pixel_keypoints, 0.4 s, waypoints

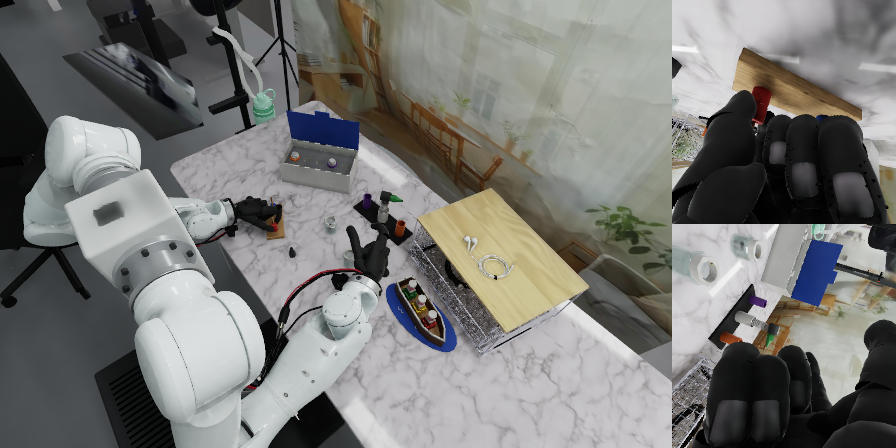R 59 25 901, -38 -84 38, -80 10 -59, 57, tips -15 -110 196, 7 -171 202, 11 -119 114, 15 -111 103, 21 -115 96. L -194 4 1154, 59 67 45, 41 -73 55, 14, tips -21 143 198, -16 155 197, -11 118 119, -7 114 105, 2 117 92. Camera 964, 0 -60 -80

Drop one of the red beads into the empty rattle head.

R544579500536512502511517497t500500500i500500500r500500500 L410442451440481451436488457l500500500
